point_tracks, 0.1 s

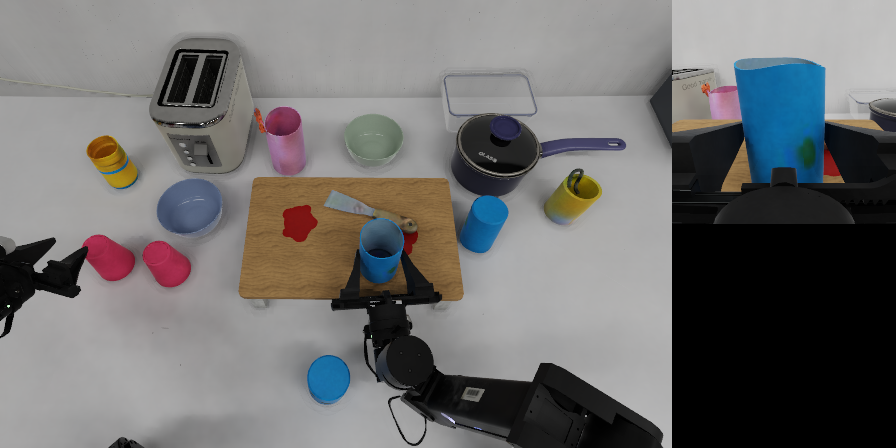R 72 50 684, -8 -91 40, 100 -6 6, 68. L -425 39 658, 24 -51 83, -96 -22 14, 55. Camera 789, -1 -47 -88
0: (389.8, 329.3, 0.635)
1: (353.7, 256.6, 0.681)
2: (406.8, 253.2, 0.686)
10: (-4.0, 298.5, 0.558)
11: (44.8, 243.1, 0.663)
12: (86.8, 254.3, 0.652)

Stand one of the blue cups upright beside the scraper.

0: (390.4, 330.7, 0.643)
1: (348.4, 259.0, 0.688)
2: (413.3, 254.9, 0.694)
10: (-4.0, 298.4, 0.558)
11: (44.6, 243.0, 0.663)
12: (87.0, 254.3, 0.652)
